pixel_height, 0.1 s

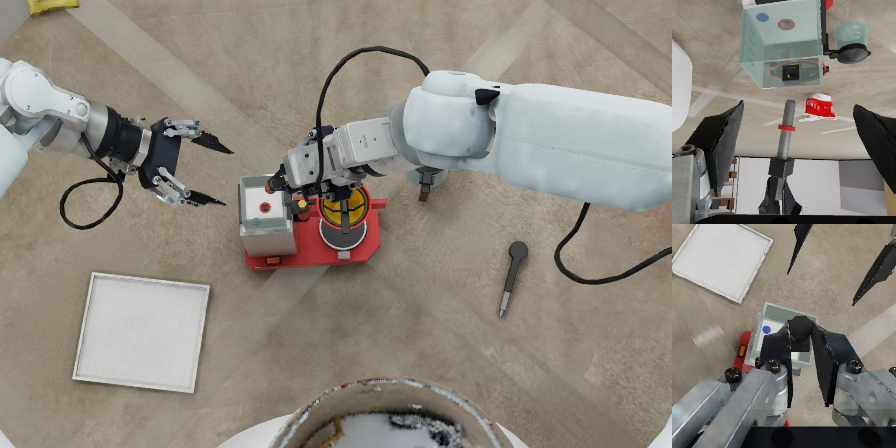R -74 1112 345, -65 76 0, -26 -22 94, 14. L -150 1166 369, 76 64 -11, 14 0 99, 69. Camera 1435, 0 97 25, 100 0 0

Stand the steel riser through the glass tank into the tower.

R268179320490510490486 L224177269500500500501
